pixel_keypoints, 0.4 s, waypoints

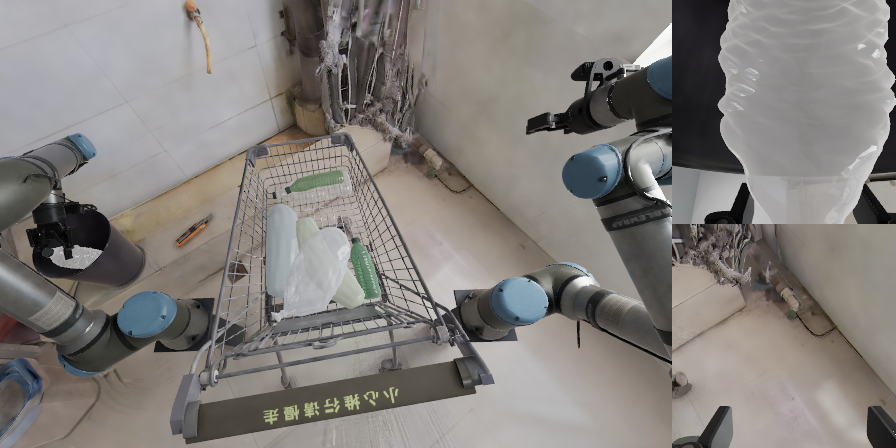R 519 -231 752, 2 -6 100, 100 0 -2, 87. L -888 108 972, 4 99 16, 100 -4 0, 68. Camera 1429, -2 -44 -90

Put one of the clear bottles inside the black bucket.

R747339500686361500732360500 L221498515235553515220553515
